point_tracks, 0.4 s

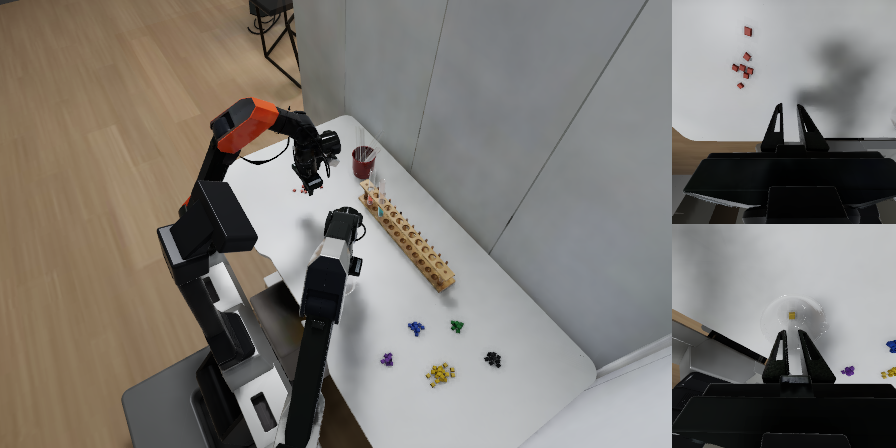R 14 148 1071, 0 57 82, 97 18 -13, 14. L -84 -103 1205, 0 57 82, 53 70 -48, 18. Camera 1025, -1 -57 -82
0: (341.3, 255.5, 0.973)
1: (335.1, 276.3, 1.074)
2: (347.0, 278.7, 1.069)
10: (306.1, 164.0, 1.106)
11: (311.8, 194.9, 1.196)
12: (305.7, 186.8, 1.214)

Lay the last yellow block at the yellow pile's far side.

0: (342.5, 260.5, 0.998)
1: (335.3, 280.1, 1.099)
2: (348.7, 283.2, 1.093)
10: (306.2, 164.0, 1.106)
11: (311.9, 195.0, 1.196)
12: (305.7, 186.8, 1.214)
